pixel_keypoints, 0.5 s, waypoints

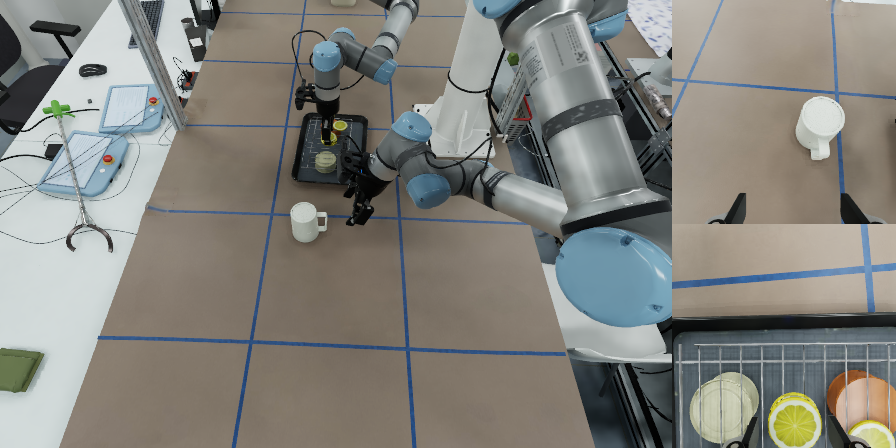R -25 -300 1343, 1 57 82, 11 -82 56, 68. L 30 -35 1029, -42 53 74, -5 -82 56, 87. Camera 1008, 0 -56 -83

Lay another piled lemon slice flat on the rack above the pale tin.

R492325496492376503493359489 L533439500510454502513508498
